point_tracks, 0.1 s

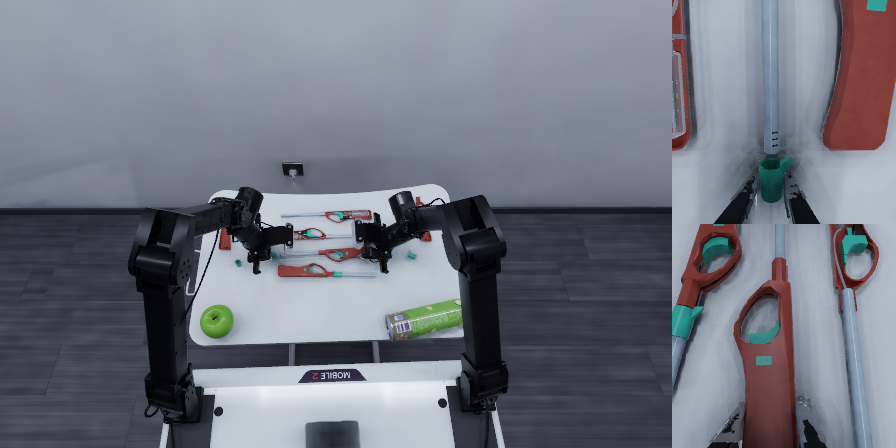R 64 77 1088, -71 38 59, -6 -87 49, 30. L -184 84 1081, 26 46 85, 6 87 -49, 13. Camera 996, -1 -50 -87
0: (394.0, 236.1, 1.018)
1: (360.0, 260.3, 1.076)
2: (358.3, 244.0, 1.101)
10: (249.0, 235.3, 0.980)
11: (268.5, 260.1, 1.073)
12: (268.7, 249.2, 1.089)

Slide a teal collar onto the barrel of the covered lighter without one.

0: (394.0, 236.1, 1.018)
1: (359.8, 258.1, 1.079)
2: (358.5, 246.2, 1.097)
10: (251.4, 235.6, 0.981)
11: (270.7, 258.1, 1.077)
12: (270.8, 251.5, 1.087)
